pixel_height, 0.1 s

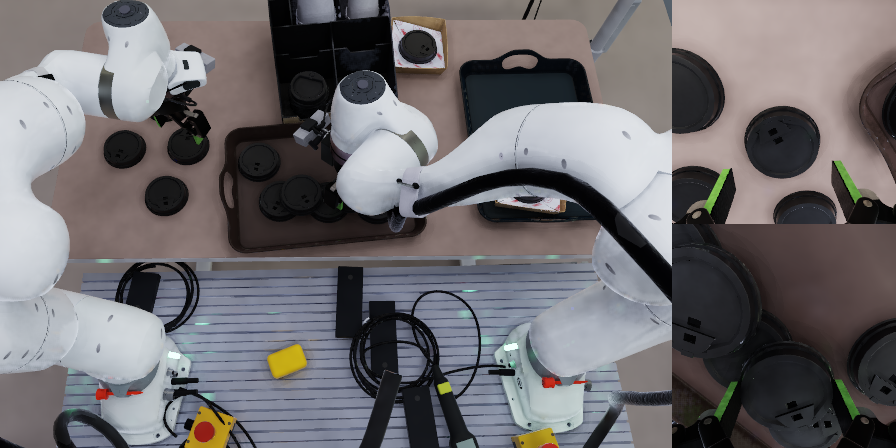R 35 1032 489, -2 100 -4, 59 4 81, 85. L -316 1006 611, 0 100 -1, 89 0 -46, 88. Camera 1066, 1 93 37, 100 -1 0

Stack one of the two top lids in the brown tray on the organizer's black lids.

R350190035500500500483 L182132060
